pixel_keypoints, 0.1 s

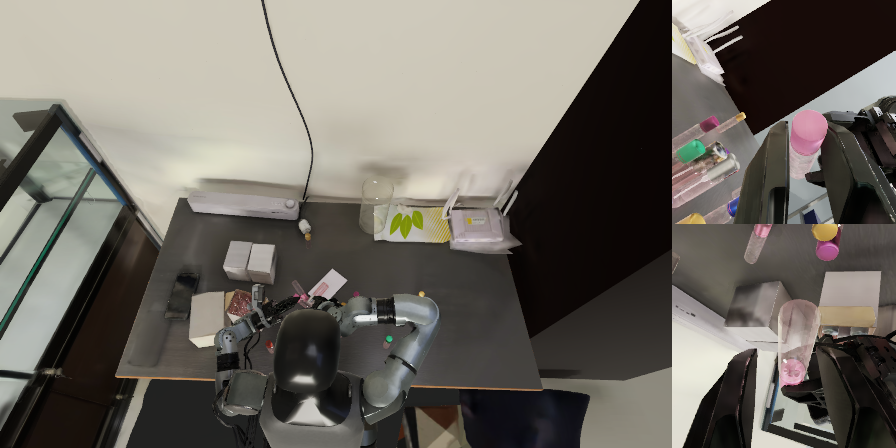R -70 221 968, -48 -2 87, -54 79 -28, 31. L -108 206 979, 87 -49 1, 0 -3 -100, 17. Camera 1103, 1 -56 -83

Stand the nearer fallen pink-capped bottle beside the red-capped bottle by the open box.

R497638485482608488469637485 L424643508461613513462610505
